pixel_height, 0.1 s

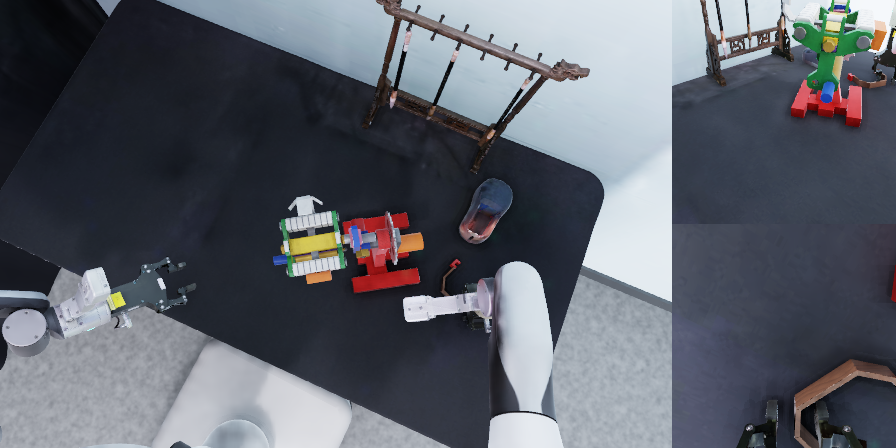R 264 1011 74, 0 100 0, -9 0 100, 29. L -283 915 122, 80 45 40, 45 0 -89, 37. Camera 1029, 0 97 24, 100 0 0

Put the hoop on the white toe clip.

R467308013500499499499 L183278113500500500502
